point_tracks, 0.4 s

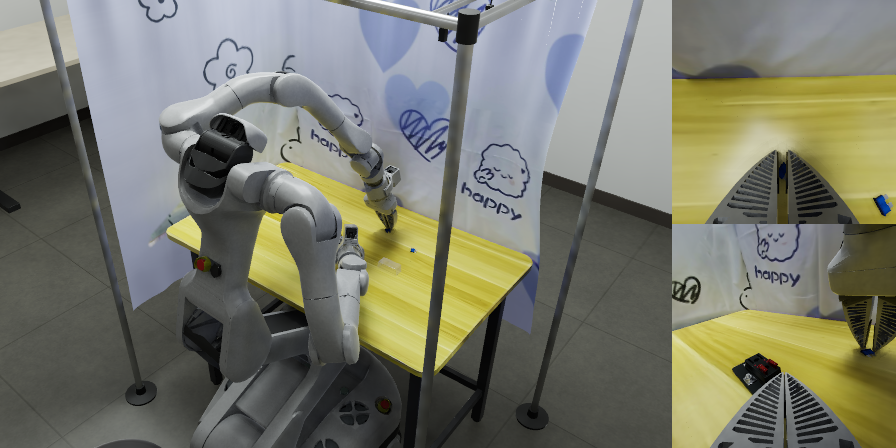R 24 52 2084, -7 -25 97, 99 6 8, 0. L 178 3 2158, 26 57 78, 77 36 -52, 10. Camera 1239, 0 -83 -56
0: (346.8, 251.0, 1.968)
1: (340.6, 240.0, 2.083)
2: (346.8, 240.4, 2.085)
10: (382.6, 203.0, 2.065)
11: (393.7, 226.5, 2.150)
12: (386.2, 223.1, 2.166)

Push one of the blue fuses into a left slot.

10: (378.4, 206.4, 2.047)
11: (389.9, 230.0, 2.132)
12: (382.4, 226.7, 2.148)
